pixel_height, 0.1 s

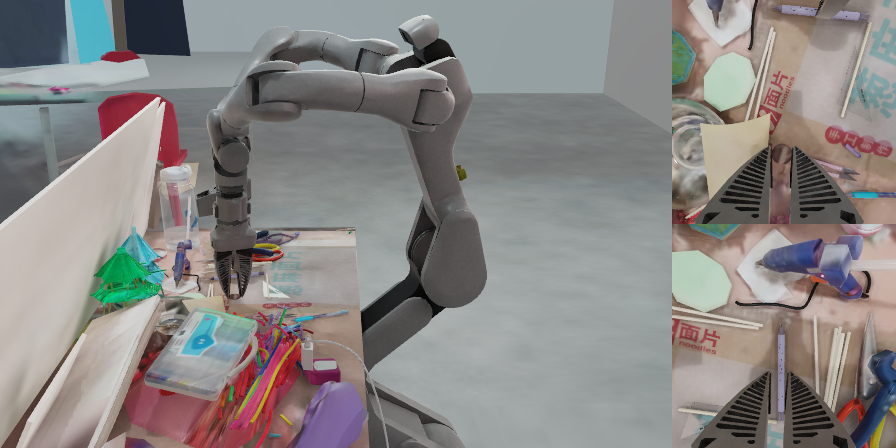R -259 809 1901, -1 100 0, -26 0 96, 20. L -238 785 1691, -2 100 0, 93 2 36, 25. Base. Camera 845, 0 34 94, 100 0 0

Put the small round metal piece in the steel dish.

R237266035500500500499 L232291063500484500475 B500500500
